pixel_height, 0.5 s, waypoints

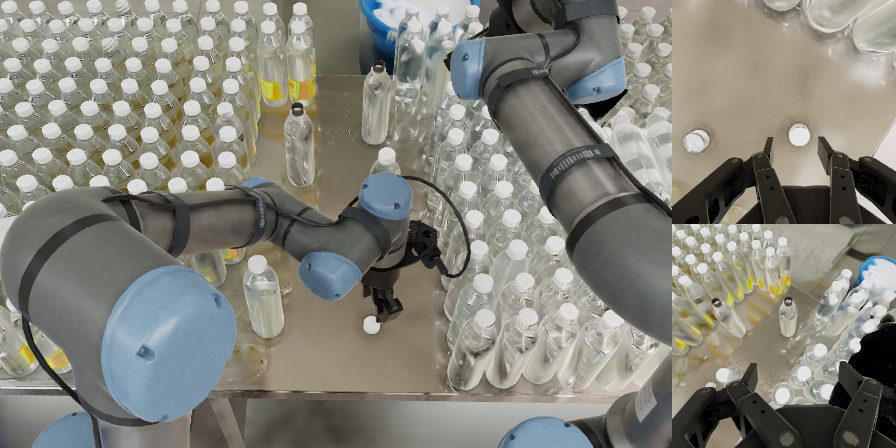R 220 710 880, -37 81 46, 78 0 62, 87. L 69 1014 570, 0 100 -1, 40 -1 -92, 50. Camera 1077, 0 80 59, 100 0 0

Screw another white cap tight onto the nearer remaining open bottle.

R467055367500500500499 L373317039500500500499
